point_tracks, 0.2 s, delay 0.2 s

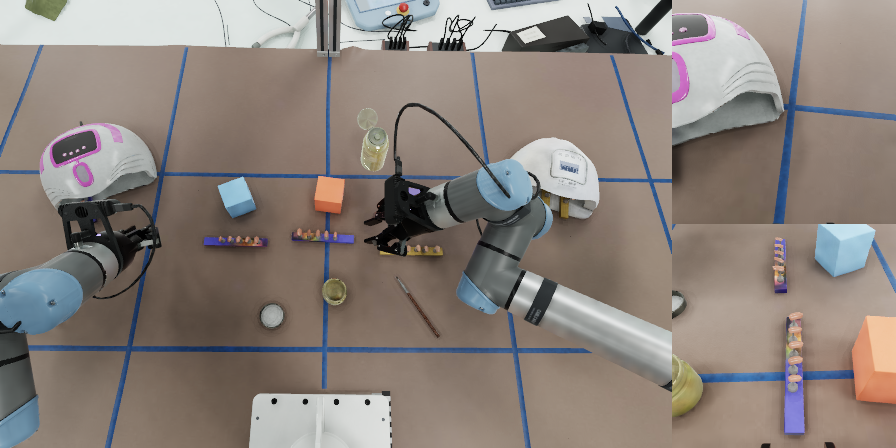R 73 16 779, -61 25 75, 4 -94 34, 38. L -399 14 750, -8 -28 96, 99 -10 5, 35. Camera 796, 2 -35 -94
0: (413.8, 216.8, 0.689)
1: (370.3, 244.7, 0.769)
2: (370.4, 219.0, 0.789)
10: (112.0, 251.1, 0.635)
11: (155.3, 229.3, 0.751)
12: (128.1, 231.9, 0.749)

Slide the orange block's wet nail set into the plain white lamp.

0: (411.1, 217.1, 0.691)
1: (368.0, 245.1, 0.770)
2: (368.0, 219.6, 0.790)
10: (50.4, 243.2, 0.649)
11: (92.2, 221.6, 0.766)
12: (65.5, 230.6, 0.758)
